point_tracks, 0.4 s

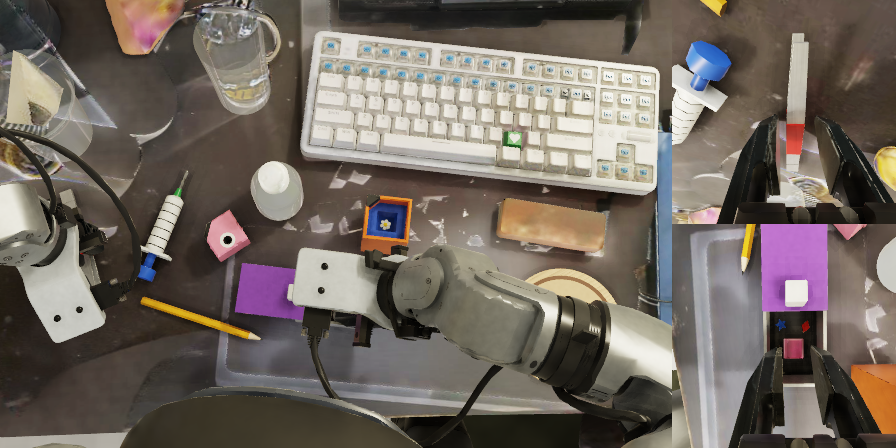R 6 72 703, -47 14 87, 12 -97 22, 21. L -254 26 728, 0 16 99, -93 36 -5, 27. Camera 729, 0 -23 -97
0: (412.2, 292.0, 0.599)
1: (339.3, 320.6, 0.699)
2: (344.5, 278.2, 0.708)
10: (30.4, 232.3, 0.610)
11: (58.3, 258.4, 0.727)
12: (103.0, 241.2, 0.729)

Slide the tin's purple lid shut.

0: (411.7, 293.3, 0.598)
1: (338.9, 321.7, 0.698)
2: (344.0, 280.0, 0.707)
10: (22.9, 231.7, 0.599)
11: (53.0, 261.4, 0.715)
12: (99.4, 242.2, 0.718)
